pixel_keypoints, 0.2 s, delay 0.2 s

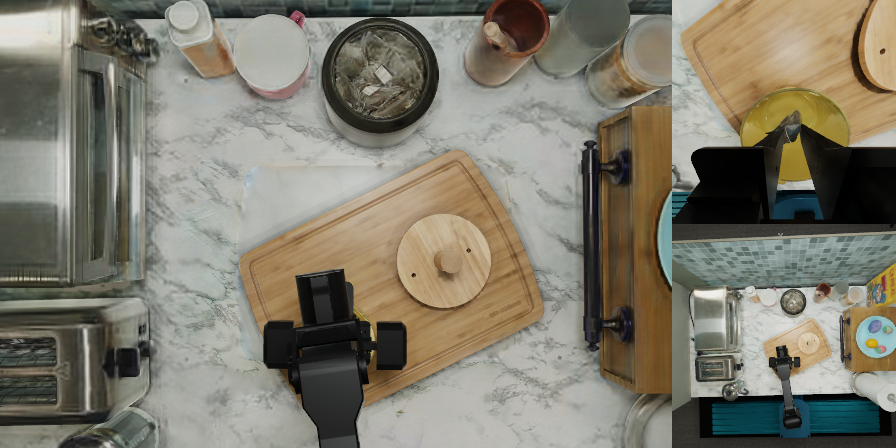R 1 163 859, 3 3 100, 100 0 -3, 15. Camera 959, -2 -4 -100

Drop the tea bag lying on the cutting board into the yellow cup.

R499689528496672524509671524
